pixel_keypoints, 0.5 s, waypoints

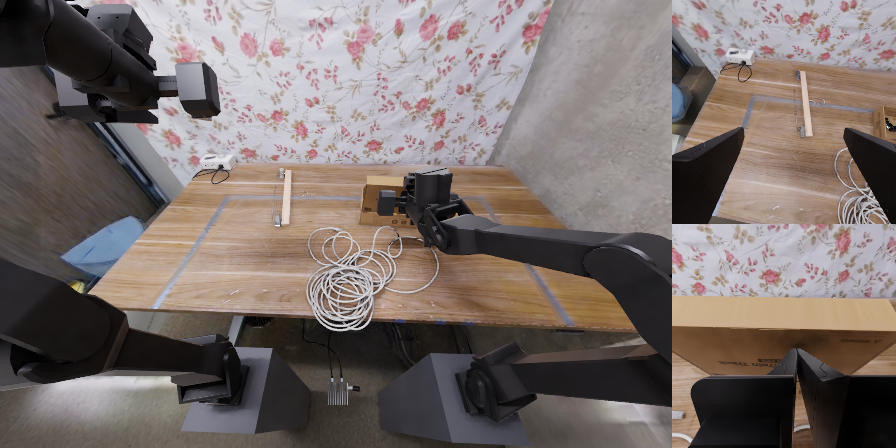R 202 -77 577, 8 -41 91, 100 4 -6, 0. L -263 -180 351, -7 -7 100, 99 -9 6, 85. Camera 543, -1 -69 -72

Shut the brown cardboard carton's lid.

R582460524567445523574445523 L273269503379338503311343501
